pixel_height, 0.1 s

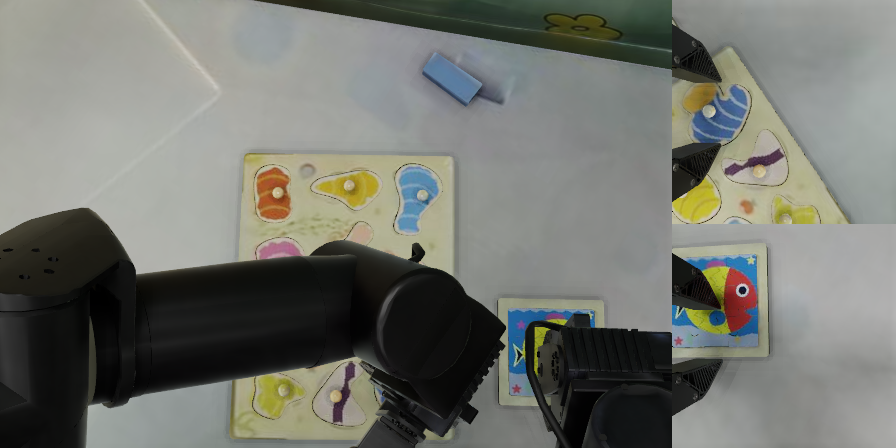R 218 1011 42, 0 100 -1, -3 -1 -100, 45. L 73 1009 38, -2 100 0, -82 -2 58, 56. Camera 1035, 0 98 20, 100 0 0

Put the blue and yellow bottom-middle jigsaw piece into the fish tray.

R565358052501500500542 L407363053500500499539
